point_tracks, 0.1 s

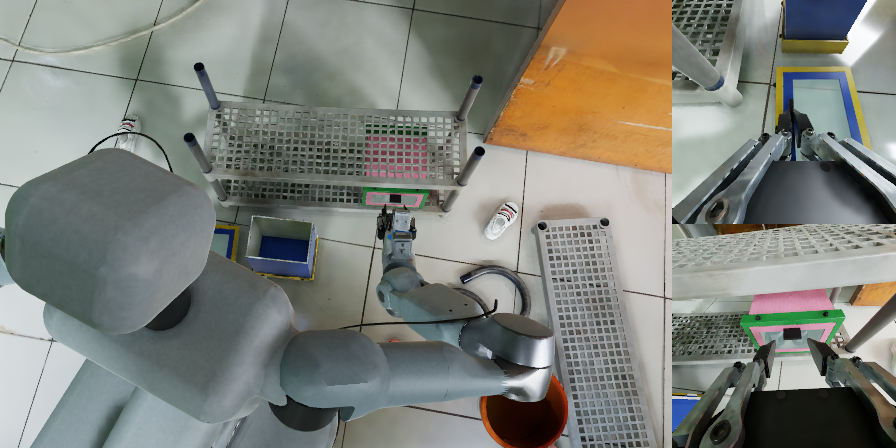R 150 -41 1425, 4 -62 79, 100 5 -2, 46. L -356 17 1553, 67 27 69, -8 95 -29, 5. Camera 1521, 0 -29 -96
0: (396.9, 237.7, 1.331)
1: (381.8, 207.1, 1.426)
2: (408.0, 208.3, 1.424)
10: (169.6, 218.2, 1.470)
11: (206.9, 234.4, 1.549)
12: (208.2, 225.8, 1.556)

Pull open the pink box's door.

0: (397.3, 232.3, 1.347)
1: (382.5, 202.5, 1.443)
2: (408.6, 203.7, 1.441)
10: (169.6, 218.2, 1.470)
11: (207.0, 233.5, 1.550)
12: (208.0, 226.6, 1.555)
